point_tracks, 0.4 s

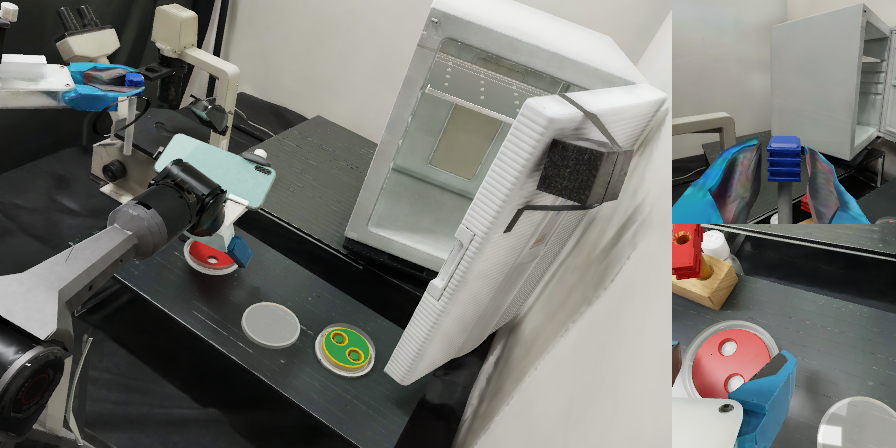R -196 39 875, -6 23 97, 93 36 -2, 90. L -315 -219 838, 87 -16 48, 46 62 -63, 24. Camera 775, 29 -78 -56
0: (202.7, 232.2, 0.758)
1: (184.6, 235.7, 0.876)
2: (246.9, 260.0, 0.874)
10: (48.9, 86.9, 0.781)
11: (138.0, 90.7, 0.825)
12: (131.7, 77.9, 0.852)

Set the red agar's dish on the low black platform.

0: (197.4, 238.4, 0.772)
1: (179.2, 240.1, 0.888)
2: (239.0, 262.0, 0.890)
10: (48.8, 86.9, 0.781)
11: (137.5, 89.9, 0.826)
12: (132.0, 78.5, 0.850)
